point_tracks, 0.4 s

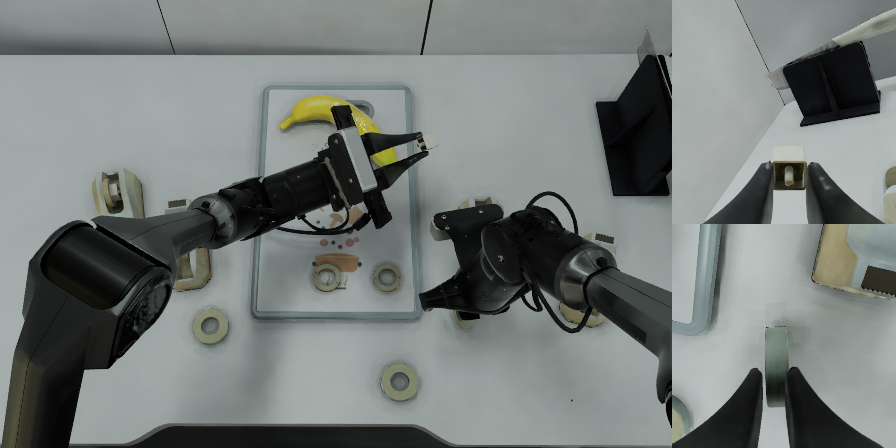R 166 103 849, -6 40 91, 97 -19 15, 11. L 97 -95 841, 90 -35 26, 36 93 3, 17. Camera 875, 0 -41 -91
0: (495.0, 274.8, 0.739)
1: (457.1, 309.7, 0.846)
2: (480.7, 304.4, 0.851)
10: (326.7, 180.0, 0.810)
11: (419.7, 161.2, 0.841)
12: (409.1, 133.3, 0.840)

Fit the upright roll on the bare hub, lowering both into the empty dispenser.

0: (499.0, 177.5, 0.733)
1: (446.2, 210.3, 0.842)
2: (460.4, 207.0, 0.848)
10: (326.6, 179.9, 0.810)
11: (417.2, 154.9, 0.841)
12: (411.5, 139.7, 0.841)
